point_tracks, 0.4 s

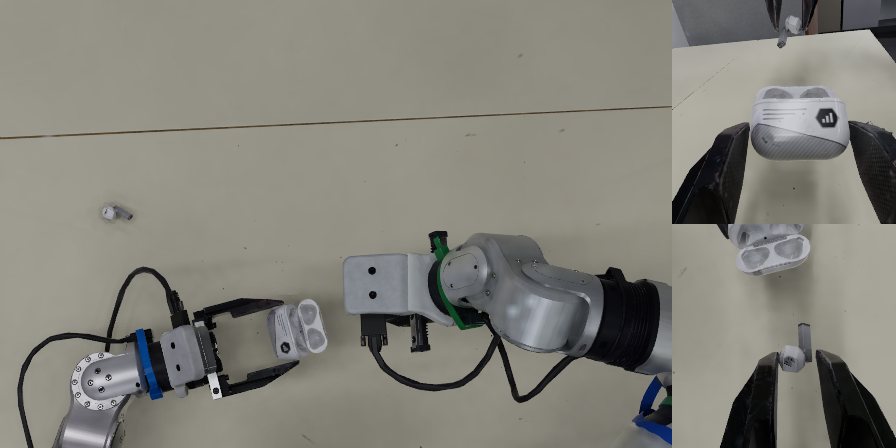R 49 74 822, -44 22 87, -6 -97 22, 18. L -55 109 859, 96 -24 15, 26 96 -14, 54. Camera 940, 0 -28 -96
0: (459.7, 281.8, 0.718)
1: (389.9, 323.2, 0.818)
2: (386.9, 282.9, 0.827)
10: (159.4, 367.2, 0.841)
11: (289.6, 372.0, 0.853)
12: (271.0, 299.1, 0.864)

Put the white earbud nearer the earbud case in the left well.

0: (411.1, 259.0, 0.708)
1: (364.8, 317.8, 0.808)
2: (353.1, 286.5, 0.816)
10: (173.4, 364.3, 0.842)
11: (297.9, 348.3, 0.857)
12: (289.6, 316.4, 0.862)
